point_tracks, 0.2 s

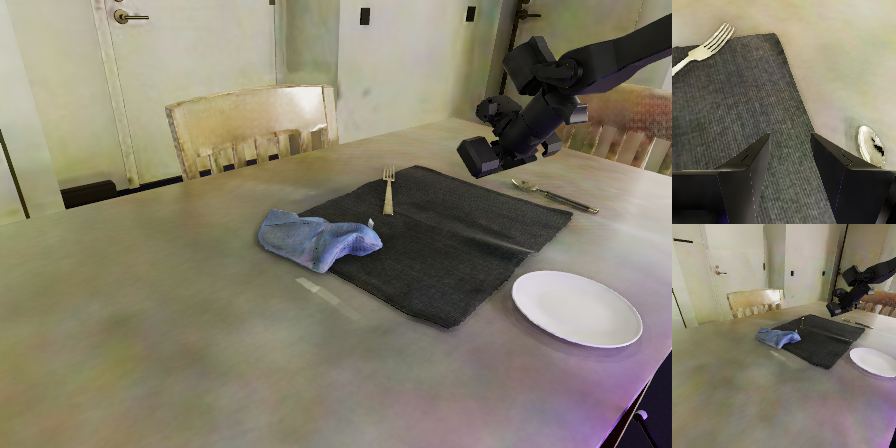R 273 -95 784, -24 43 87, 89 -27 37, 36. Camera 331, 3 -88 -47
0: (529.3, 129.8, 0.679)
1: (475.8, 174.6, 0.773)
2: (499.6, 167.7, 0.794)

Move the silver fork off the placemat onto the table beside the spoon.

0: (522.7, 130.6, 0.678)
1: (469.2, 173.5, 0.774)
2: (493.7, 166.9, 0.794)
